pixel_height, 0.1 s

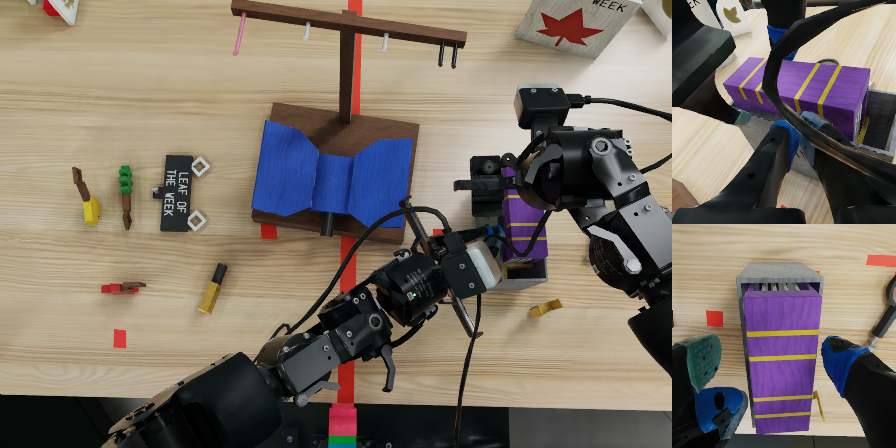R 204 714 192, 0 99 14, 100 -1 2, 61. L 177 715 147, 81 26 53, 47 25 -85, 0. Camera 822, 0 98 22, 100 0 0

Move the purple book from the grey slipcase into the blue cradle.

R518194108500500500497 L496233107500500500500
